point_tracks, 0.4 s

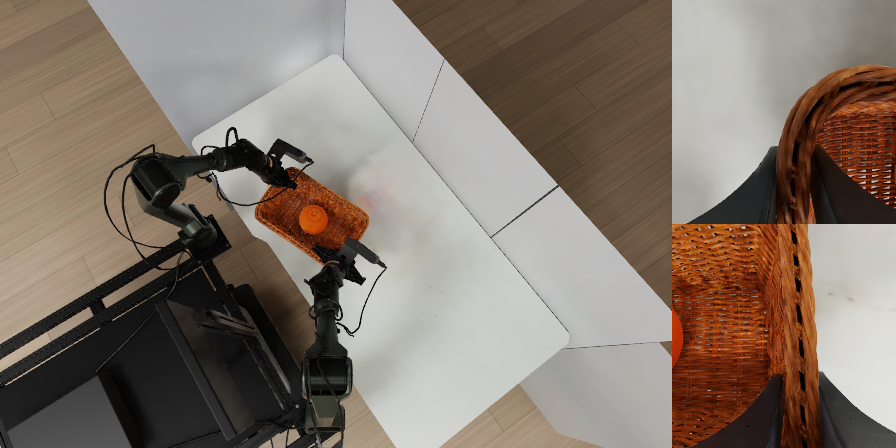R 25 90 1289, 22 -22 95, 80 60 -5, 16. L -159 -127 1351, 27 22 94, 81 48 -34, 15. Camera 1376, 0 -28 -96
0: (335.4, 269.1, 1.175)
1: (339.8, 251.9, 1.290)
2: (350.1, 259.7, 1.288)
10: (265.5, 167.7, 1.239)
11: (286.9, 183.8, 1.345)
12: (277.8, 178.4, 1.357)

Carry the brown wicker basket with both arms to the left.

0: (356.2, 231.6, 1.198)
1: (359.3, 218.1, 1.312)
2: (368.1, 224.6, 1.311)
10: (287.2, 133.1, 1.262)
11: (306.2, 151.3, 1.369)
12: (298.2, 147.0, 1.380)
